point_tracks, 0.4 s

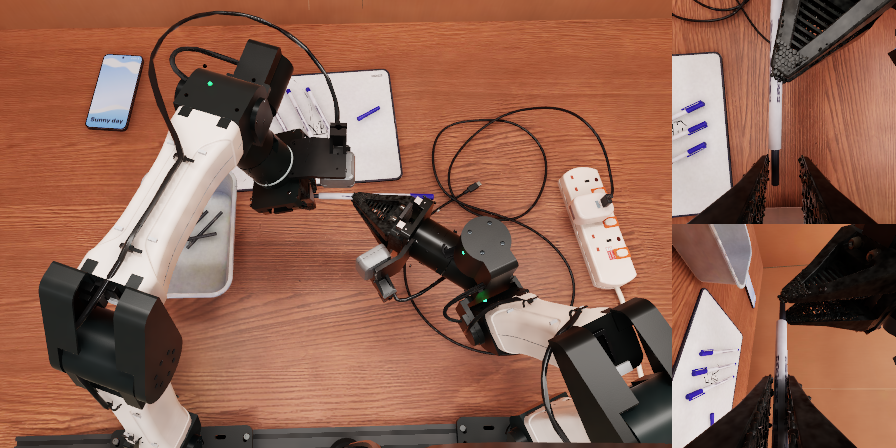R 37 -29 793, -82 -51 26, -2 -42 -91, 8. L -36 -37 785, 42 36 83, -3 92 -39, 19. Camera 905, 0 -35 -93
0: (438.6, 248.3, 0.762)
1: (362.5, 207.1, 0.805)
2: (362.9, 197.8, 0.780)
10: (262.9, 156.1, 0.686)
11: (308.8, 210.0, 0.778)
12: (310.3, 184.1, 0.793)

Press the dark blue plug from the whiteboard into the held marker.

0: (438.0, 248.4, 0.762)
1: (361.7, 206.2, 0.801)
2: (362.3, 199.2, 0.783)
10: (230.0, 141.1, 0.706)
11: (281.1, 189.4, 0.802)
12: (280.4, 163.9, 0.815)
